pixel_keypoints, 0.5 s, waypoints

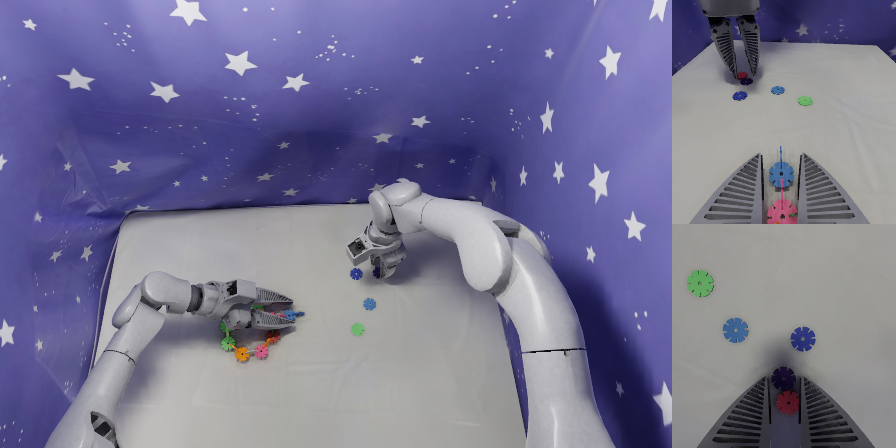R 111 111 1359, 0 46 89, -49 -77 41, 35. L -117 213 1289, 76 22 62, 13 87 -47, 43. Camera 1281, 0 -47 -88

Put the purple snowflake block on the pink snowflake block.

R546540512547580513538558510 L409622500453650500451613500
